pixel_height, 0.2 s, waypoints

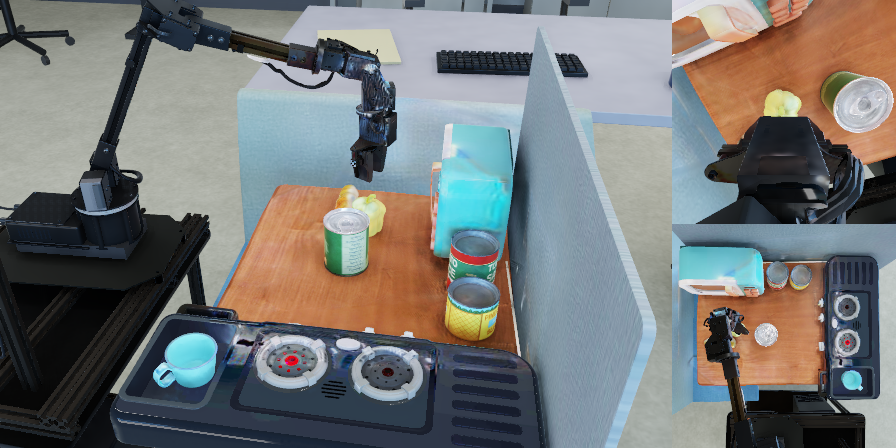R 48 477 888, 2 100 0, -52 2 -85, 24. Camera 598, 0 55 84, 100 1 0

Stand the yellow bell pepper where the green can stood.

R371174107500508502499
